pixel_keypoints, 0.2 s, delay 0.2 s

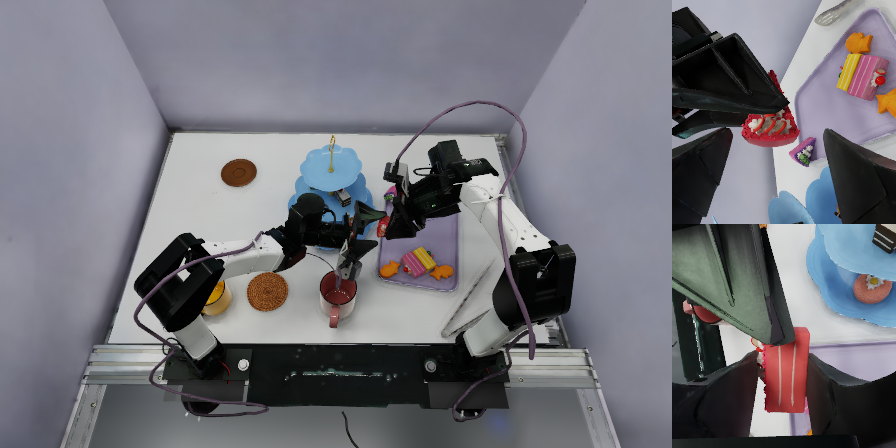R 127 11 868, -82 32 47, 22 -59 78, 40. L 99 16 865, 99 11 13, -17 78 60, 87. Camera 933, 2 -52 -86

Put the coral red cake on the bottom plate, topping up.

R601481500553510519553503483 L493499500538530496548481500
